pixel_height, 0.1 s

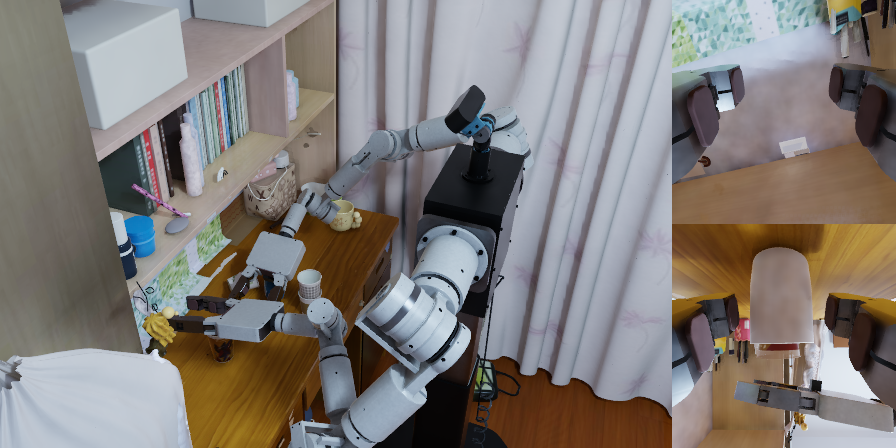R -269 1314 1426, -37 44 -82, 90 -5 -43, 101. L -423 1168 1289, -94 15 31, -34 -27 -90, 101. Base. Camera 1369, 0 56 83, 100 0 0

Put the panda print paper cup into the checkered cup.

R247317056500500500499 L179312202500500500499 B500500500
